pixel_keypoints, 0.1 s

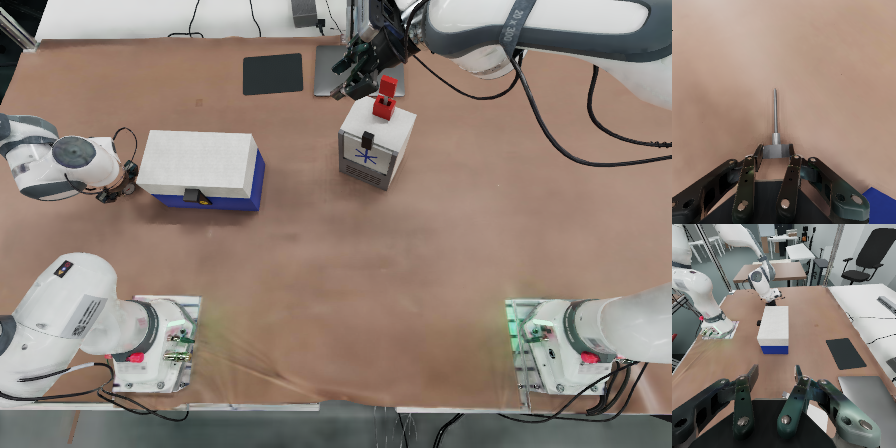R 3 -284 665, -69 23 68, 3 -94 34, 58. L -633 -110 1010, -29 11 95, 51 -82 25, 40. Camera 933, -2 -31 -95

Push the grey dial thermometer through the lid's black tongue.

R549235500501310502502268498 L279432495295441491289450501
